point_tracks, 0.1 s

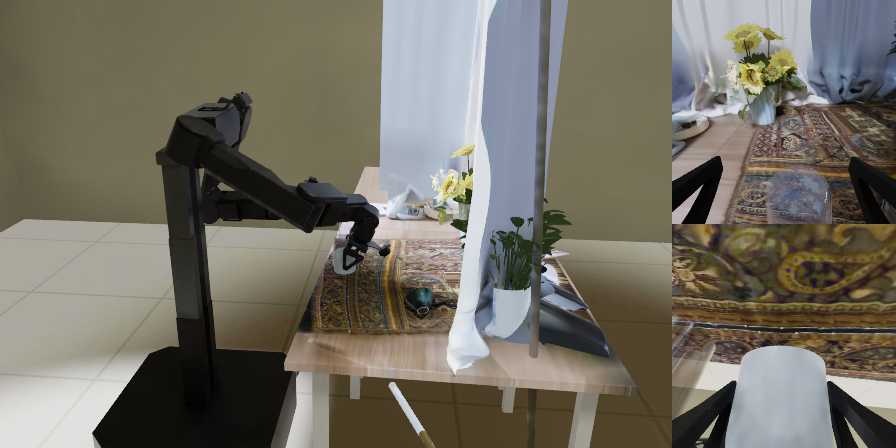R 35 119 1882, -40 81 43, -11 43 -90, 68. L 12 -71 2091, 99 -6 -8, -5 39 -92, 99. Camera 825, 0 -94 -34
0: (363.1, 231.1, 1.830)
1: (348.4, 254.8, 1.921)
2: (345.9, 268.3, 1.842)
10: (305.8, 206.0, 2.101)
11: (338.7, 209.9, 2.036)
12: (340.3, 198.0, 2.146)

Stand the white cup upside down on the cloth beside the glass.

0: (362.6, 241.5, 1.836)
1: (345.7, 265.1, 1.919)
2: (341.4, 275.0, 1.853)
10: (305.8, 206.0, 2.101)
11: (338.7, 210.0, 2.036)
12: (340.3, 198.0, 2.146)
